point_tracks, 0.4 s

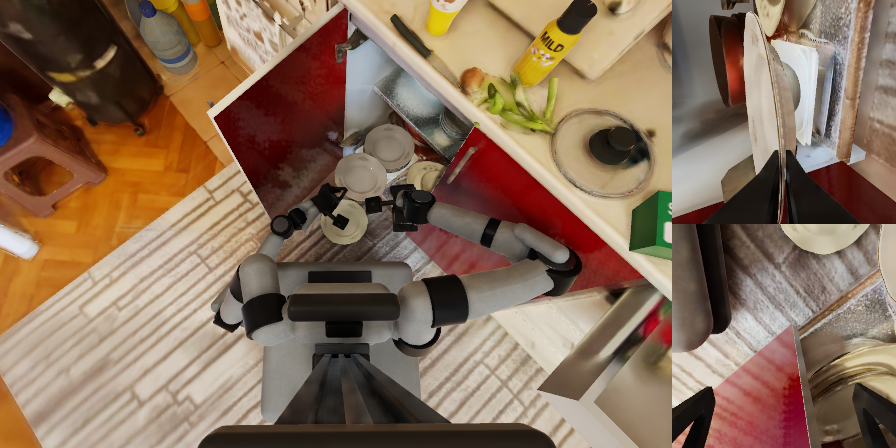R 189 -27 1080, 0 29 96, -2 -96 29, 89. L 26 -110 1212, 72 -43 54, -30 50 81, 4. Camera 1354, 0 -29 -96
0: (407.8, 200.5, 0.965)
1: (401.5, 232.7, 1.064)
2: (398.8, 197.5, 1.096)
10: (316.7, 205.3, 1.147)
11: (342.8, 192.8, 1.221)
12: (345.1, 188.6, 1.202)

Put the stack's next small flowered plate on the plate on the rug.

0: (407.6, 199.6, 0.965)
1: (401.4, 232.0, 1.063)
2: (398.6, 196.9, 1.095)
10: (306.8, 215.6, 1.152)
11: (334.3, 205.6, 1.228)
12: (336.5, 202.3, 1.212)
